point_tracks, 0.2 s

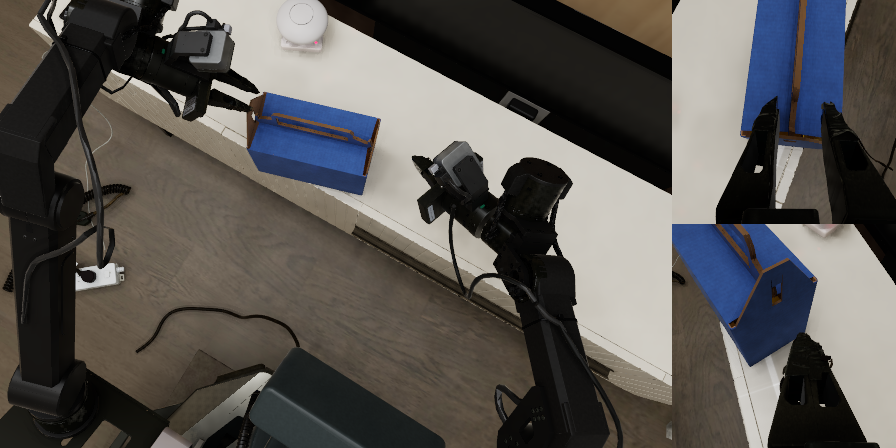R 118 -92 716, -58 -61 53, 77 -63 11, 0. L -123 -177 697, 79 22 58, -15 97 -16, 25. Camera 869, 0 -18 -98
0: (477.2, 210.1, 0.652)
1: (411.8, 165.2, 0.715)
2: (422.1, 156.8, 0.718)
10: (166.1, 65.3, 0.628)
11: (246.5, 114.3, 0.693)
12: (252.2, 85.0, 0.701)

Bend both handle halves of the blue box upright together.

10: (138.0, 72.2, 0.634)
11: (223.1, 114.4, 0.699)
12: (226.2, 84.6, 0.707)
